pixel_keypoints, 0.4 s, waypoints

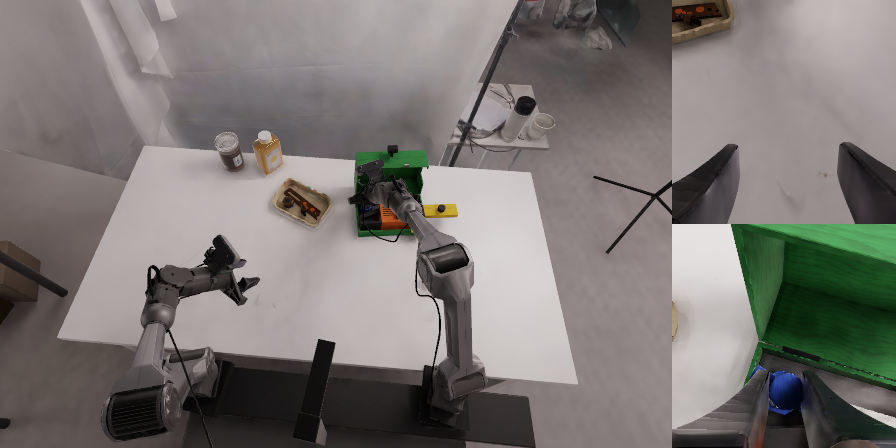R 102 -93 1170, -18 -6 98, 95 -27 16, 19. L -223 123 959, 56 -1 83, 61 68 -40, 55. Camera 1059, 1 -51 -86

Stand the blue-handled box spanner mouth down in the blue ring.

R544456508530458508536457506 L373581500421591499404554501
